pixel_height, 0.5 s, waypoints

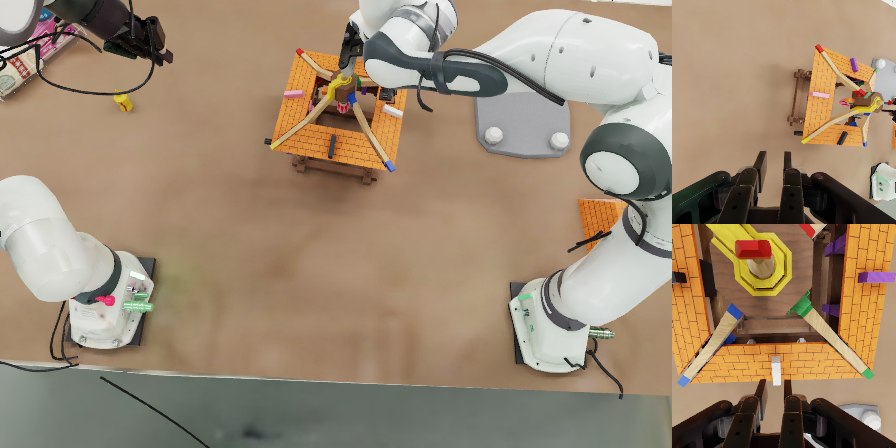R 143 956 673, 16 99 -1, 18 -2 98, 20. L -327 799 646, 47 88 7, 88 -47 -3, 21. Camera 1205, 2 94 35, 100 -2 0

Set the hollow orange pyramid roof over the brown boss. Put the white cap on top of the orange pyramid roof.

R391090271499500500501 L163057406500500500501
